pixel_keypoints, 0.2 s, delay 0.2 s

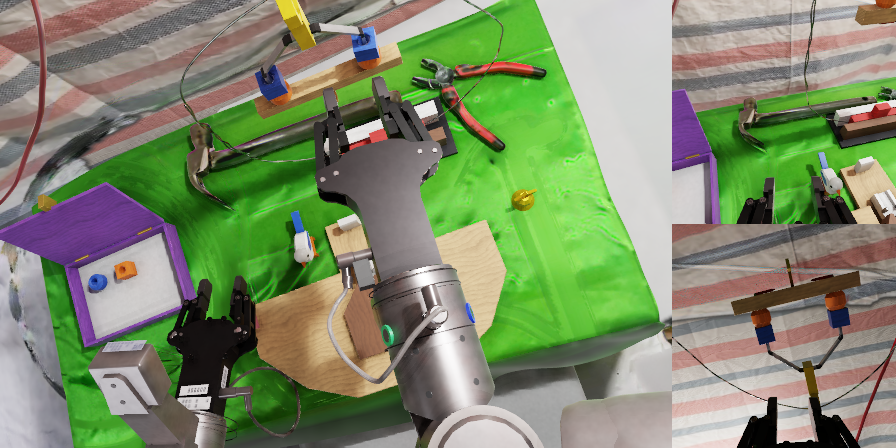R 15 -91 413, -25 -92 29, -97 24 -7, 29. L -124 73 609, 5 -80 60, 97 -11 -22, 33. Camera 713, -22 -15 -96

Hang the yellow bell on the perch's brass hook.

R604586588598384625546372576 L393788569418629574373648570
